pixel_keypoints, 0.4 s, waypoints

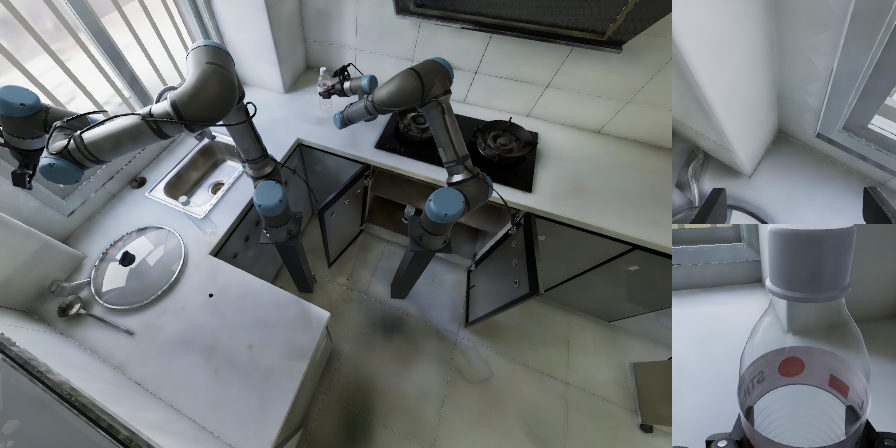R -59 -688 1381, -69 -26 68, 63 -68 38, 63. L -927 -144 821, -61 46 64, -10 -85 51, 88. Camera 1698, -4 -51 -86

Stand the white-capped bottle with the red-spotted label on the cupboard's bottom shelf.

R495315463474325463478317455 L196393500210409503191453497
